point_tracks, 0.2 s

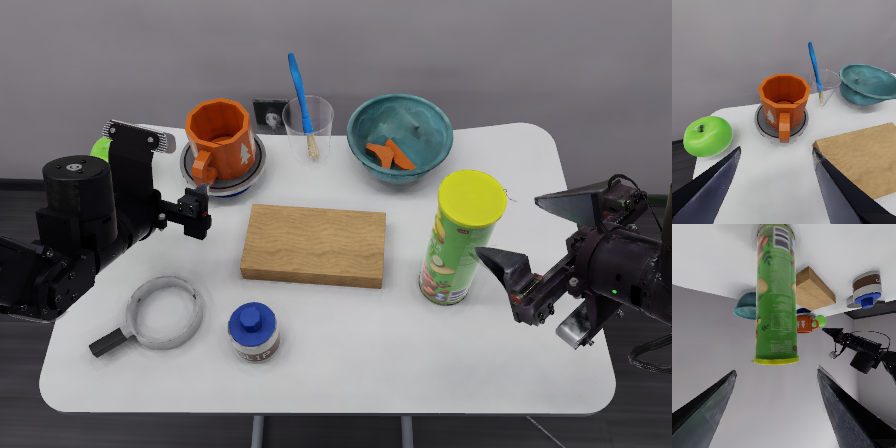R 179 4 570, -54 -28 79, -77 55 -33, 87. L -205 -54 729, 28 -45 85, 95 26 -18, 77. Camera 708, -1 -53 -85
0: (631.0, 269.5, 0.475)
1: (550.7, 199.0, 0.588)
2: (479.7, 258.5, 0.553)
10: (117.8, 224.3, 0.627)
11: (209.5, 191.3, 0.720)
12: (141.1, 172.6, 0.738)

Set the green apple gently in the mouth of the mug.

0: (631.0, 269.6, 0.475)
1: (551.1, 198.6, 0.588)
2: (479.3, 258.8, 0.552)
10: (95.4, 210.5, 0.622)
11: (190.6, 187.2, 0.723)
12: (113.2, 171.9, 0.740)
